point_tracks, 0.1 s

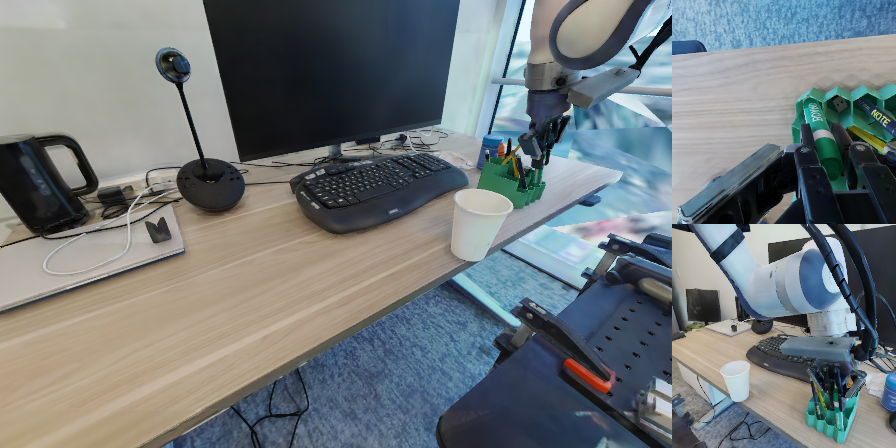R 473 -144 628, 28 79 55, -85 47 -24, 18. Camera 326, -3 -84 -54
0: (547.8, 108.6, 0.562)
1: (545.8, 158.2, 0.632)
2: (534.8, 165.0, 0.623)

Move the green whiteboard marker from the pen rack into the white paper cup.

0: (552.5, 92.8, 0.542)
1: (547.4, 147.5, 0.609)
2: (541.4, 151.2, 0.605)
